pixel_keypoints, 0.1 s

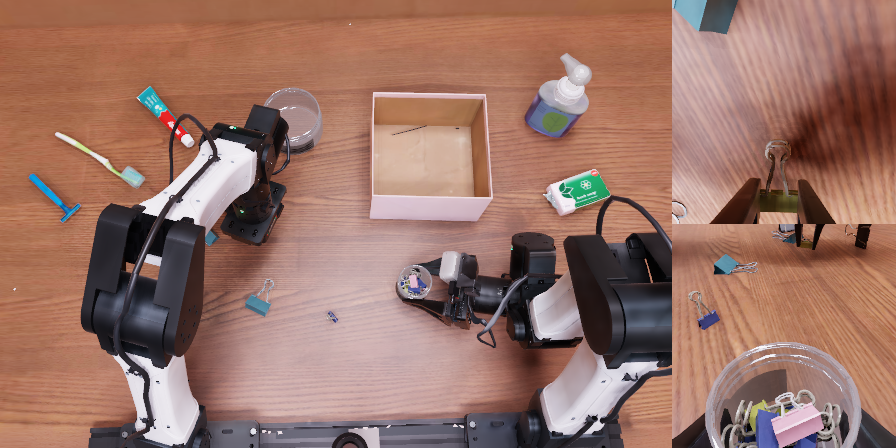R 125 96 895, -93 -10 36, 23 -91 34, 50. L -123 13 927, -1 43 90, 36 -84 40, 18. Camera 908, -1 -33 -94

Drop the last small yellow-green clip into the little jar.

R657607500575621501583562499 L419448453433481461426508465
